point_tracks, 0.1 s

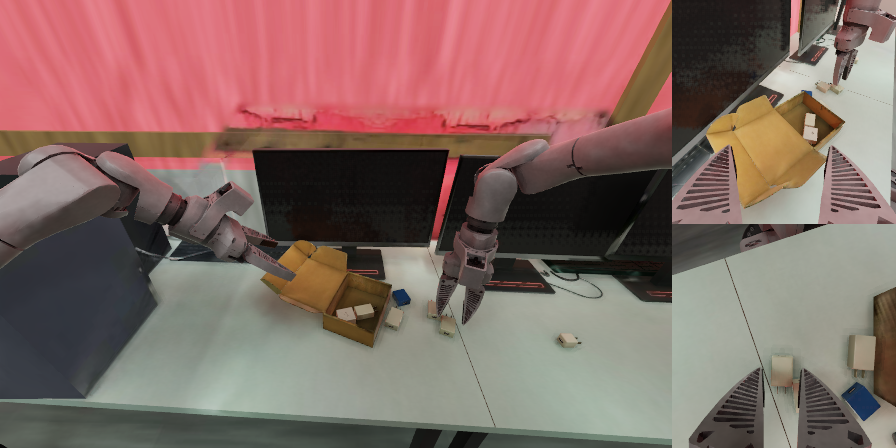R 287 223 671, -6 90 43, -91 -22 34, 48. L -128 81 633, 63 43 65, 46 48 -75, 119. Base. Camera 607, 1 -84 -54
0: (465.0, 274.4, 0.619)
1: (466.9, 318.9, 0.660)
2: (437.7, 309.6, 0.683)
10: (236.9, 238.7, 0.555)
11: (291.1, 277.5, 0.581)
12: (273.0, 243.0, 0.685)
base: (0.000, 0.000, 0.000)

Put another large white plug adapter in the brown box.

0: (464.4, 278.6, 0.625)
1: (466.8, 322.6, 0.665)
2: (437.2, 313.1, 0.688)
10: (236.9, 238.7, 0.555)
11: (291.1, 277.4, 0.581)
12: (272.9, 243.0, 0.685)
